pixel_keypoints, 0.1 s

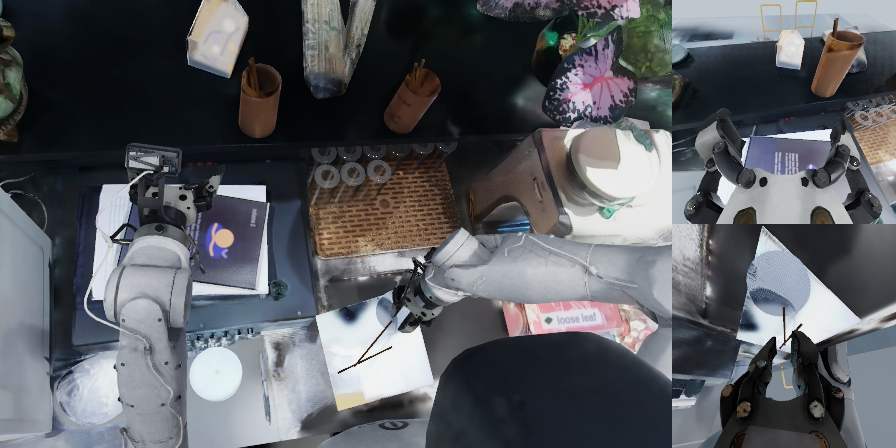R 129 190 1051, -36 50 79, 74 67 -9, 19. L -251 -100 832, -2 -80 60, 98 9 15, 120. Camera 1072, 20 -35 -92

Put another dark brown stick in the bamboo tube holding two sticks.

R586611531550632528566655528
